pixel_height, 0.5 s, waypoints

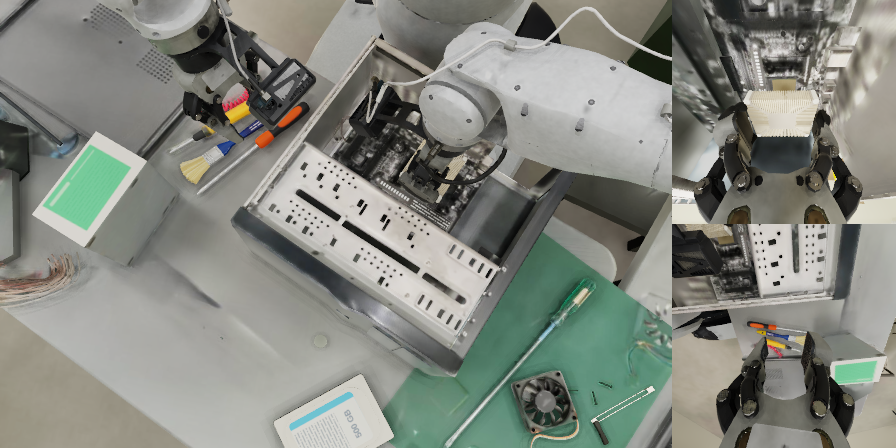R -112 626 297, 26 94 -22, -64 0 -77, 50. L 142 760 282, 0 100 0, 57 0 82, 81. Camera 862, 0 97 25, 100 0 0

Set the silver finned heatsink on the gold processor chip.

R245119237500500500501 L429174071500500500460
